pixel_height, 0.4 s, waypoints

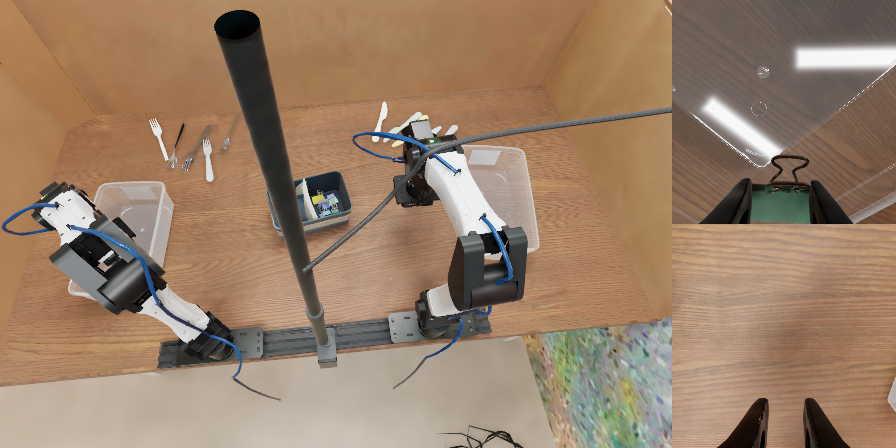R 164 801 474, -1 99 16, 100 0 10, 19. L -523 847 359, -2 100 -1, 68 2 73, 30. Camera 965, -2 89 46, 100 2 0

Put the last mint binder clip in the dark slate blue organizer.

R411201164500499500501 L124252131504501503496
